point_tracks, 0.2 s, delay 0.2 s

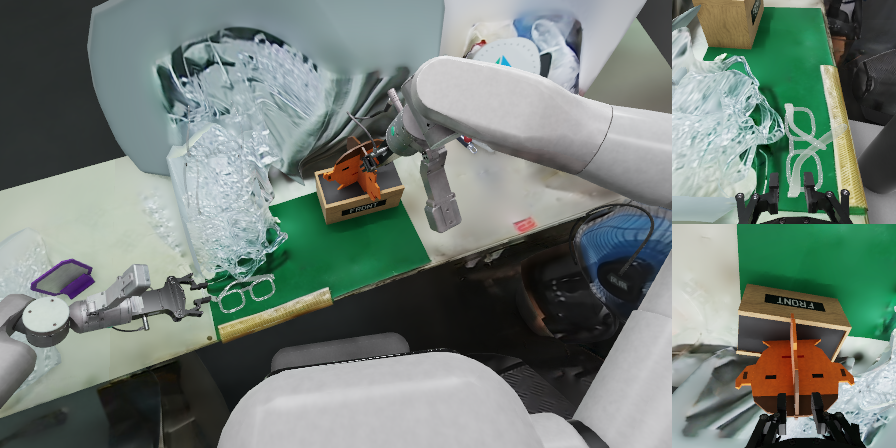R 79 -112 671, -15 10 98, -88 44 -18, 24. L -281 145 772, 78 -8 63, 39 84 -37, 24. Camera 844, 0 -37 -93
0: (400.6, 141.5, 0.553)
1: (389.8, 157.6, 0.675)
2: (369.1, 167.5, 0.667)
10: (137.9, 305.7, 0.697)
11: (204.3, 303.2, 0.764)
12: (199.1, 283.9, 0.780)

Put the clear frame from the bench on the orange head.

0: (400.5, 141.5, 0.553)
1: (389.8, 157.6, 0.675)
2: (369.1, 167.4, 0.667)
10: (142.2, 305.5, 0.701)
11: (206.5, 298.0, 0.772)
12: (204.2, 289.4, 0.779)
